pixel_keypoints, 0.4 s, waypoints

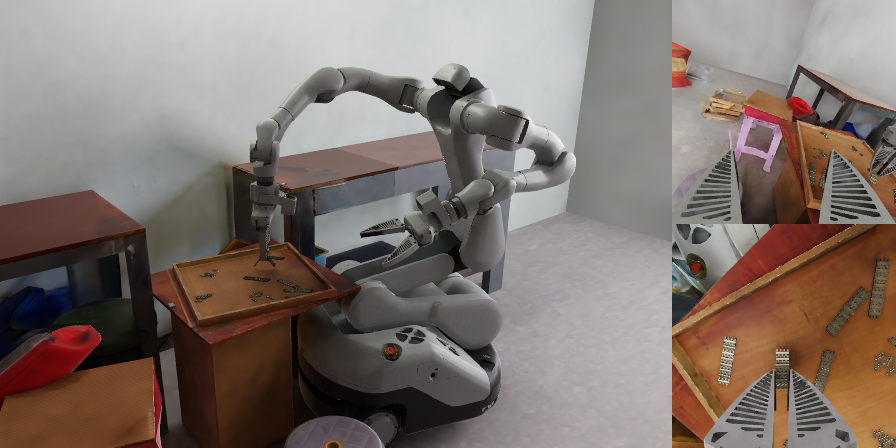R -226 98 1918, -5 93 36, -6 36 -93, 17. L 102 67 1621, -89 43 -16, -41 -59 69, 119. Camera 830, 0 -94 -34

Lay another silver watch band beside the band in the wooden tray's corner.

R430493501429543499428548503 L577509500528515498549561502
